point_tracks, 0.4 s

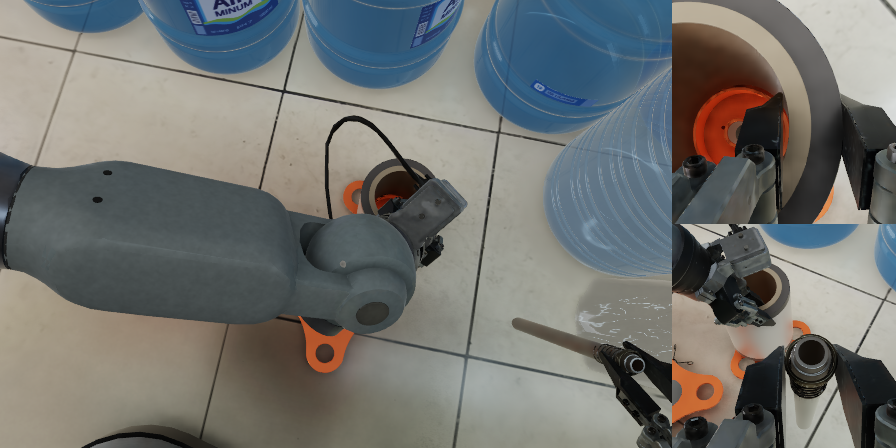R 241 113 380, -29 -60 75, 93 -35 8, 22. L 129 -6 656, 37 -16 91, 66 74 -14, 22. Camera 772, 1 -19 -98
0: (764.3, 510.9, 0.290)
1: (599.9, 367.5, 0.379)
2: (644.3, 348.9, 0.382)
10: (406.0, 235.0, 0.546)
11: (434.8, 230.6, 0.653)
12: (415.1, 209.3, 0.659)

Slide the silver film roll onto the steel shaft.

0: (764.4, 510.9, 0.290)
1: (611.7, 362.6, 0.380)
2: (632.7, 353.8, 0.381)
10: (403.4, 238.0, 0.555)
11: (426.8, 228.1, 0.664)
12: (417.6, 218.0, 0.666)
